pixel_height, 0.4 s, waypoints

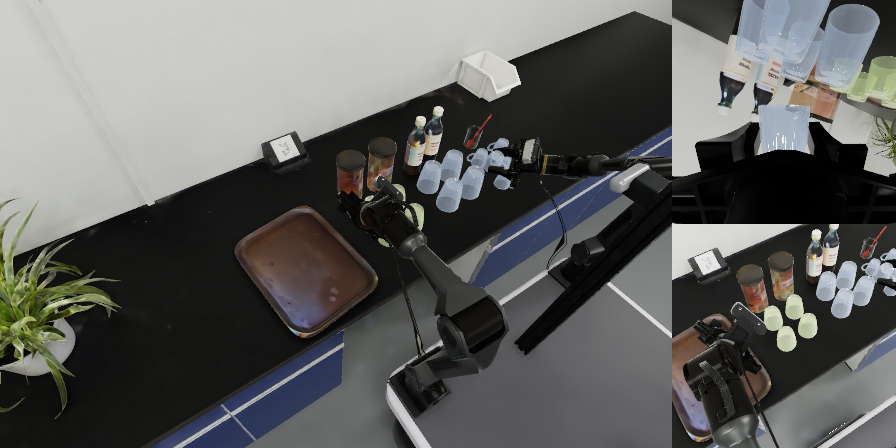R 500 812 898, -86 28 43, -34 32 -88, 49. L 55 738 605, -18 78 60, -74 -51 44, 67. Camera 1002, 0 78 62, 100 0 0

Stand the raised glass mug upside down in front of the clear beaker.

R525153140485540509458 L316242263500460499501
